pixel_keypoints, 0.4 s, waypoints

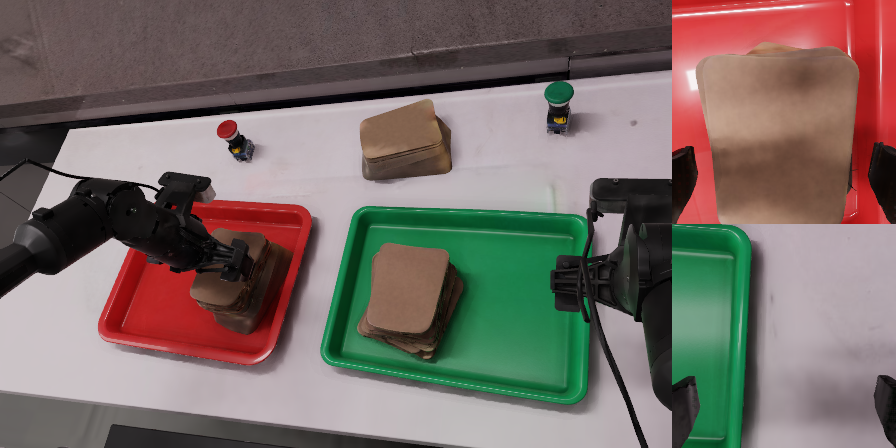R 302 61 564, 36 14 92, 93 1 -36, 99. L -166 54 793, 36 32 87, 90 14 -42, 99. Camera 716, -31 -48 -82

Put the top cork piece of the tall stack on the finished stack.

R820583500733587501864596498 L334523510422574508352551510
